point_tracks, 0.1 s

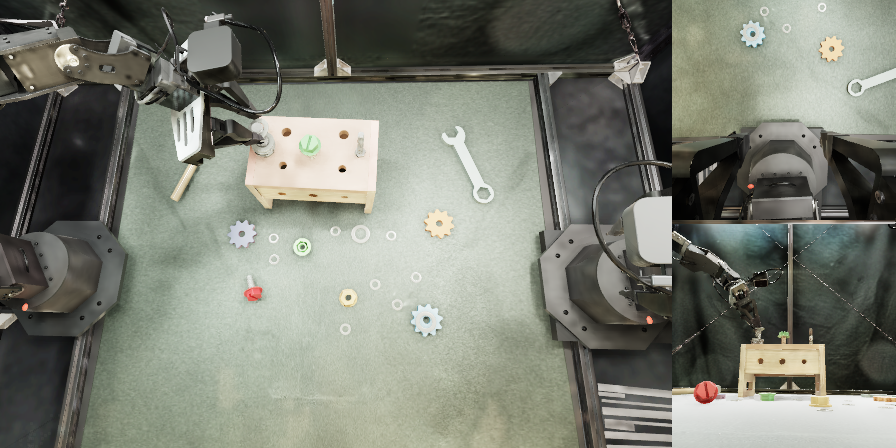R 308 41 374, -16 24 96, 2 -97 24, 58. L -117 -141 505, 66 9 75, -13 -96 24, 30. Camera 645, -5 -25 -97
0: (779.6, 241.3, 0.259)
1: (632.4, 299.8, 0.365)
2: (619.3, 227.1, 0.384)
10: (170.2, 95.1, 0.416)
11: (253.2, 110.6, 0.511)
12: (255.8, 141.6, 0.499)

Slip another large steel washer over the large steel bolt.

0: (780.0, 241.2, 0.259)
1: (632.5, 299.7, 0.365)
2: (619.3, 227.1, 0.384)
10: (175.0, 99.9, 0.420)
11: (254.3, 119.7, 0.517)
12: (256.1, 144.0, 0.508)
